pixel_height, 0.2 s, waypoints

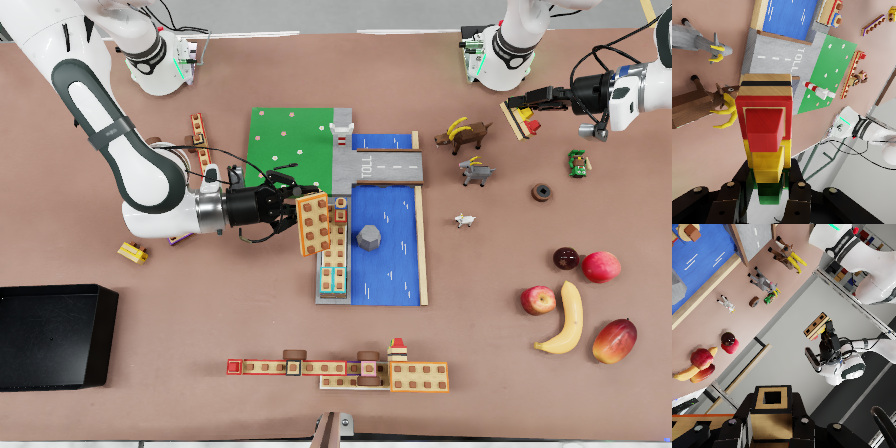R -61 764 327, 97 15 20, -2 -73 68, 32. L 389 758 547, -74 60 30, -67 -69 -27, 31. Camera 1047, -2 94 33, 100 2 0

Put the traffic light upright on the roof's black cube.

R316208289515507495468 L503122282489504510469
